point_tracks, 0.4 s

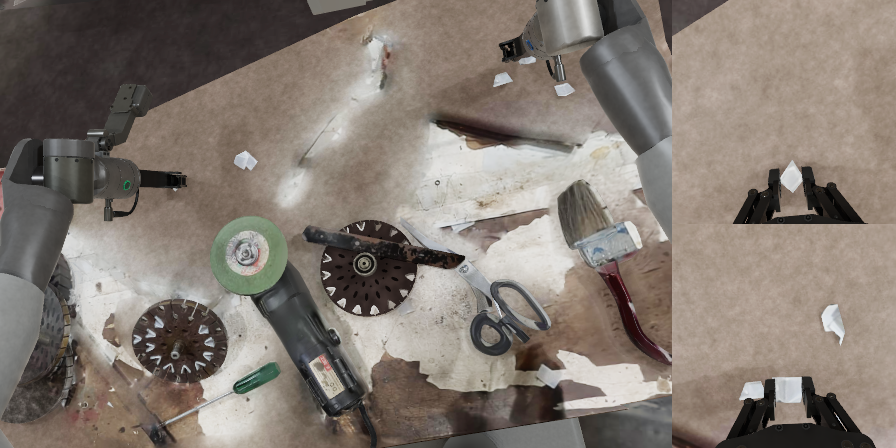R 278 -251 857, 15 -12 98, 96 -22 -17, 24. L -268 -71 970, 25 -4 97, 97 5 -24, 20. Camera 850, -22 -25 -94
0: (542.8, 36.0, 0.739)
1: (511.4, 55.7, 0.860)
2: (542.0, 47.6, 0.853)
10: (131.3, 178.1, 0.854)
11: (184.6, 181.3, 0.965)
12: (162.8, 180.5, 0.975)

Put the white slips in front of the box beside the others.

0: (462.0, 77.8, 0.757)
1: (443.0, 91.6, 0.878)
2: (468.5, 84.0, 0.872)
10: (131.0, 179.1, 0.855)
11: (182.7, 182.4, 0.967)
12: (163.7, 181.7, 0.975)
